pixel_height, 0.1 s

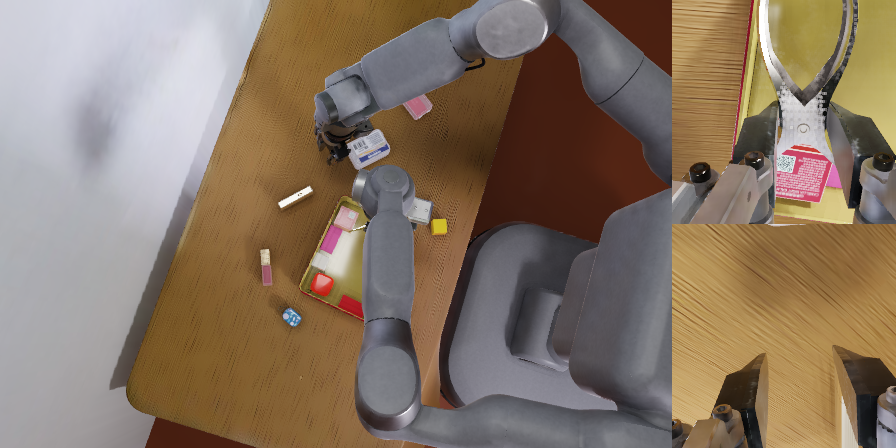R -23 1367 382, -17 98 -9, 49 0 -87, 35. L 86 1362 232, 0 100 0, -25 0 -97, 24. Camera 1448, 0 99 17, 100 0 0

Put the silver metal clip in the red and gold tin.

R325156081500500500499 L376223075500500500489
